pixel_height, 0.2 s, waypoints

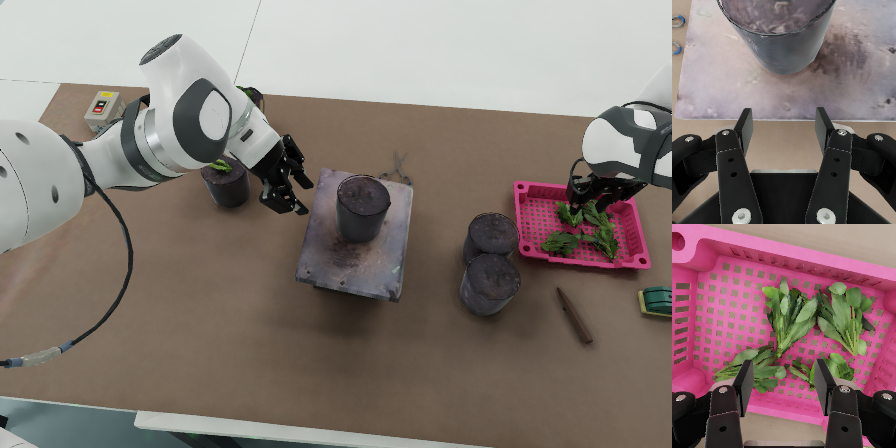R 492 783 548, -2 100 1, 100 2 8, 50. L -62 693 511, 49 87 -7, -14 0 -99, 56. Camera 864, -1 84 55, 100 1 0

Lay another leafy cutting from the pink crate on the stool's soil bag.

R581210056499502497501 L304198171500500500501
